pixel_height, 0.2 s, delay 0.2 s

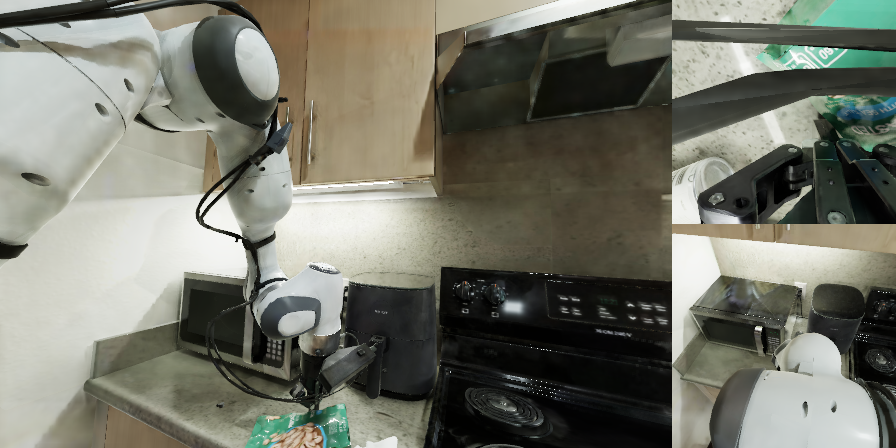R -36 372 648, -4 96 28, -69 17 -70, 0. Camera 391, 0 -8 100, 100 -4 0

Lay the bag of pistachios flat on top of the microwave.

R307411020495497500499
